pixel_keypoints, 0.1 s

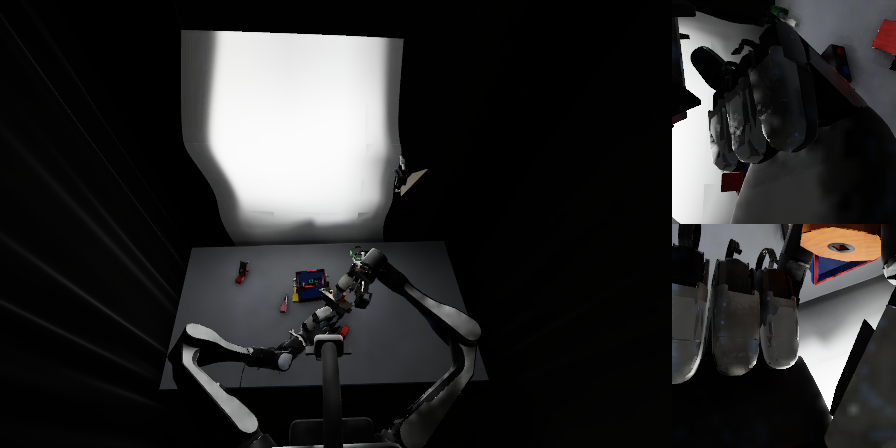R 13 243 1043, -83 50 26, -33 -6 -94, 39, tips 30 107 76, 33 42 82, 25 75 10, 40 75 -2, 55 74 -17. L -10 295 1047, 26 -96 -5, 40 6 91, 54, tips 32 -114 72, 34 -34 75, 16 -73 11, 30 -72 -4, 44 -72 -18. Camera 1192, 3 -62 -79

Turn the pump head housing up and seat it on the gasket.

R533581500504604483503606518t501500500i500500500 L490668500503616505494623496t500501500i500500500r500500500
